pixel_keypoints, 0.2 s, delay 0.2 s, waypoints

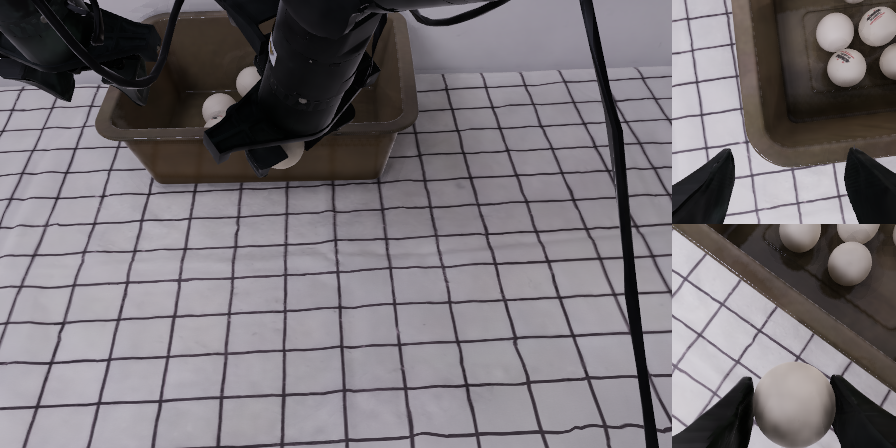R -46 -65 520, -22 33 92, 79 -49 37, 39. L -198 -119 532, 8 31 95, 99 8 -11, 60. Camera 443, -3 -69 -73

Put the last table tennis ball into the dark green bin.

R490150565440307557489269549 L152167464288311470192302473
